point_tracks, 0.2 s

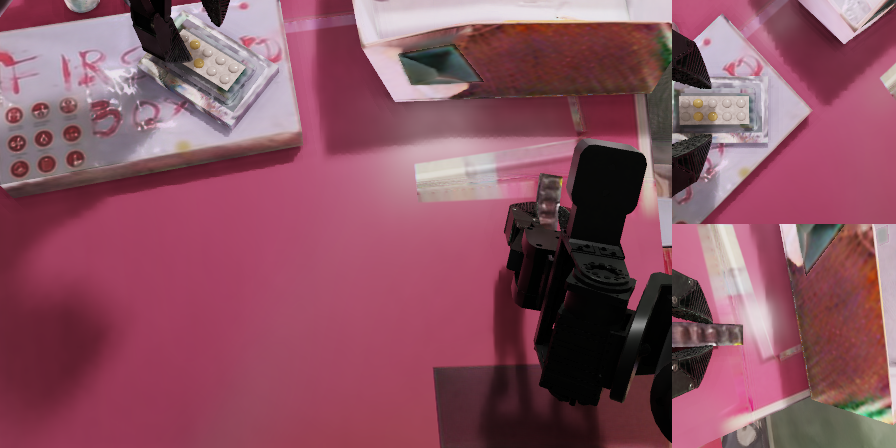R 205 -9 865, 11 -36 93, 98 17 -5, 22. L -131 -179 854, 11 43 90, -55 78 -30, 44. Camera 856, 0 -32 -95
0: (563.2, 263.8, 0.753)
1: (526.6, 211.1, 0.866)
2: (569.3, 218.3, 0.864)
10: (163.5, -51.4, 0.747)
11: (178.8, 61.2, 0.844)
12: (218.8, 13.4, 0.864)

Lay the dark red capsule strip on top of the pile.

0: (564.9, 261.2, 0.751)
1: (531.9, 208.2, 0.863)
2: (567.6, 214.4, 0.861)
10: (164.0, -52.0, 0.746)
11: (179.4, 60.7, 0.844)
12: (219.6, 12.8, 0.863)
